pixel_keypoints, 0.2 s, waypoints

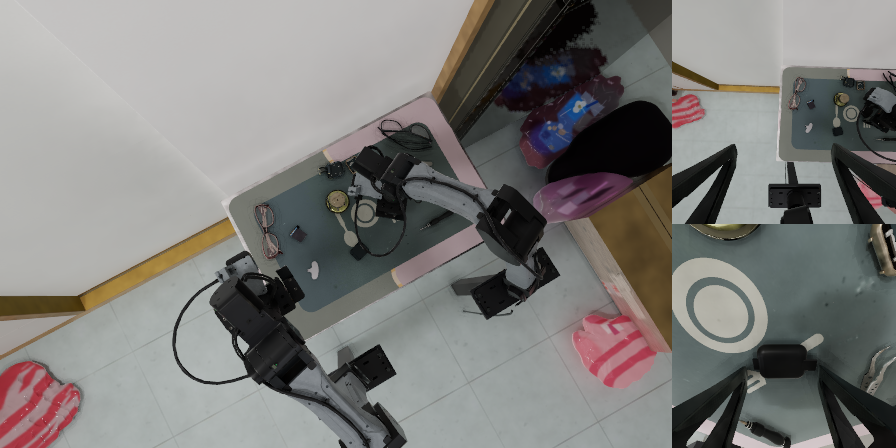R 135 -62 1294, 2 15 99, 17 -98 14, 74. L -146 119 980, -23 -29 93, 86 -51 6, 98. Camera 1288, 0 -13 -99

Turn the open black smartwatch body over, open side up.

R555444500547485501553434500 L428640500
